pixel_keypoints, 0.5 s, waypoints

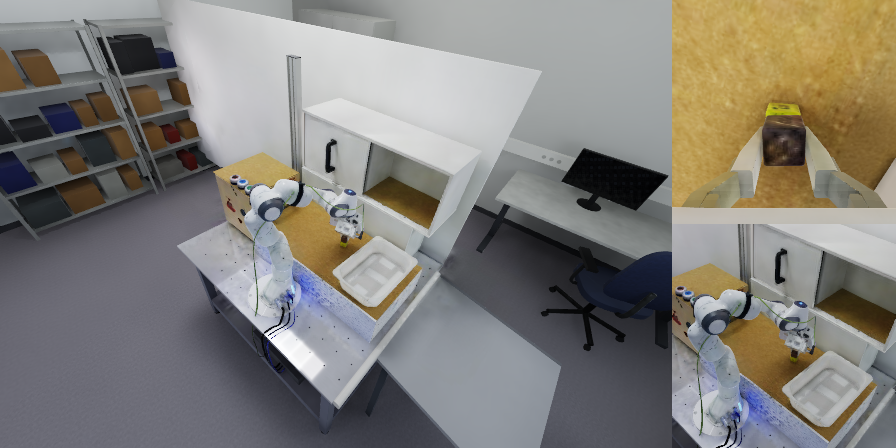R 54 85 1732, -6 75 65, 91 30 -27, 36. Camera 1257, 6 -75 -66

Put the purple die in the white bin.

R512492476510514474513515480
